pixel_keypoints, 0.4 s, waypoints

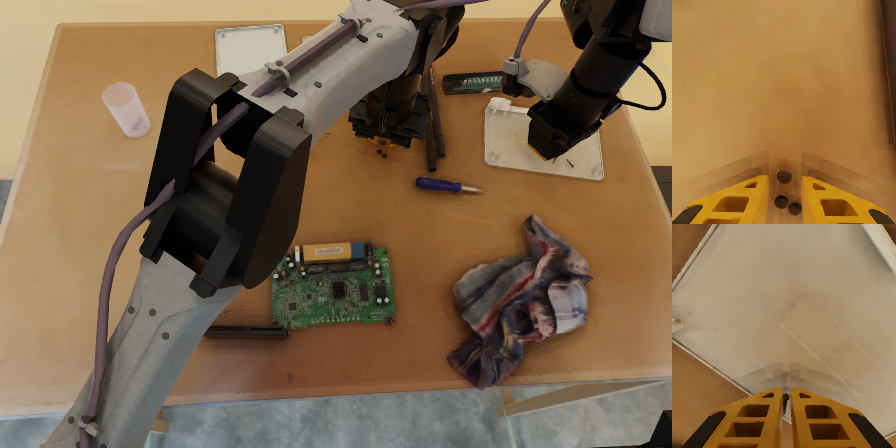R 293 -106 659, -3 44 90, 80 -53 29, 3. L 68 -124 670, 2 27 96, 97 25 -9, 16. Camera 562, 2 -44 -90

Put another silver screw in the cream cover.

R751297500704392501713382499 L556297489563368491536359493
